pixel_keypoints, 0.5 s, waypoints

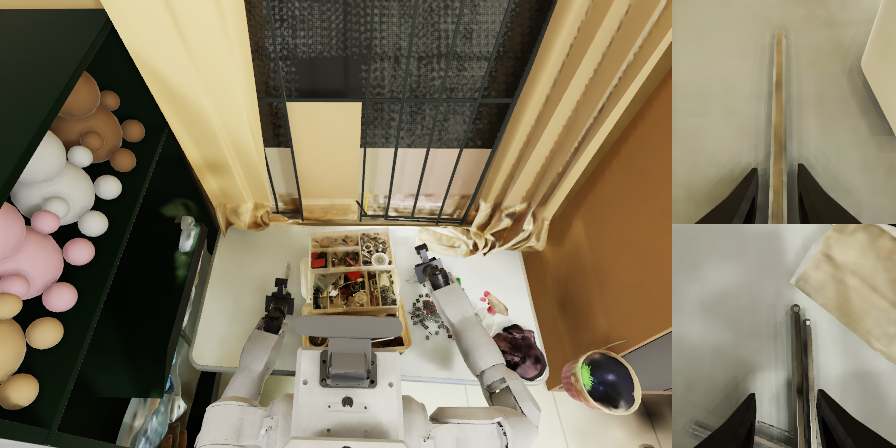R 338 159 1558, -3 -15 99, 93 -37 -3, 36. L -196 260 1519, 4 -32 95, 99 11 0, 24. Camera 1424, -2 -56 -83

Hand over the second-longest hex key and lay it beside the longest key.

R596575501579567501596558501 L440627464453598463438595463
